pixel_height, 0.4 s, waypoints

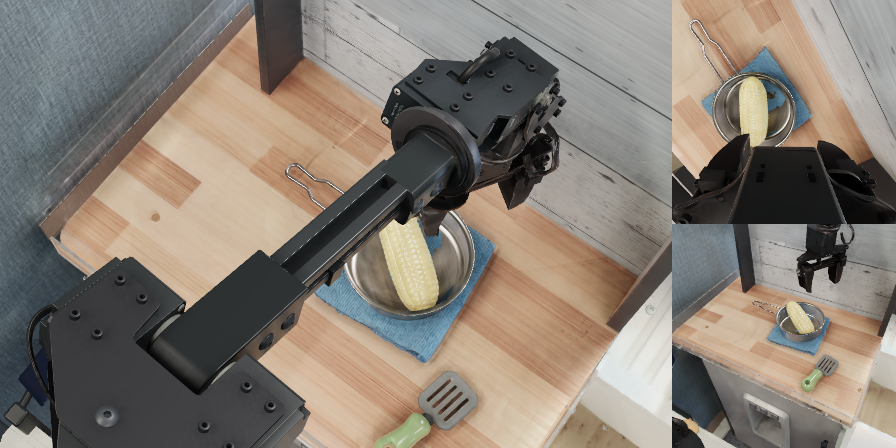R 91 655 292, -3 100 0, 93 3 37, 55. Camera 766, 0 92 39, 100 0 0

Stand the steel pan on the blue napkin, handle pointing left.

R472195123501499498501
